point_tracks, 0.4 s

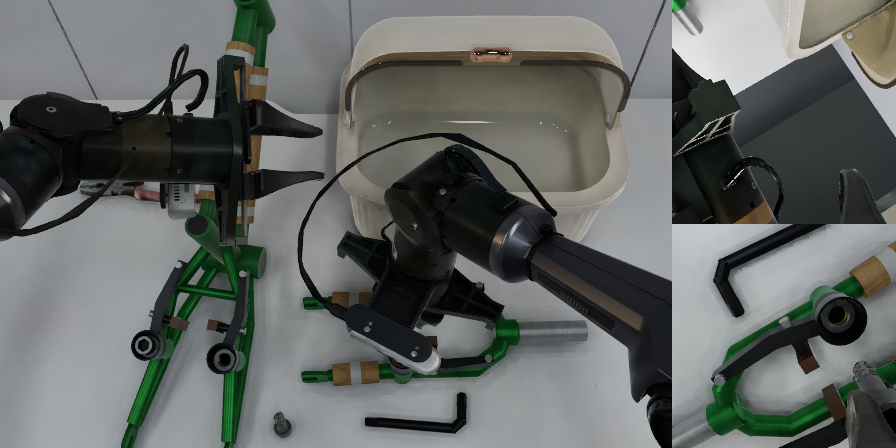R 78 90 774, 1 50 87, -87 -42 25, 19. L -28 -64 688, 89 1 46, -2 -100 5, 33. Camera 852, -5 -54 -84
0: (421.6, 258.2, 0.670)
1: (428.1, 319.6, 0.769)
2: (393.9, 302.7, 0.779)
10: (177.6, 147.8, 0.633)
11: (305.2, 126.1, 0.689)
12: (306.2, 183.4, 0.687)

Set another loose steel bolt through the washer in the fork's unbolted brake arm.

0: (417.4, 265.5, 0.677)
1: (417.5, 324.0, 0.776)
2: (400.3, 315.7, 0.782)
10: (177.5, 147.3, 0.633)
11: (305.2, 125.4, 0.689)
12: (306.3, 183.2, 0.687)
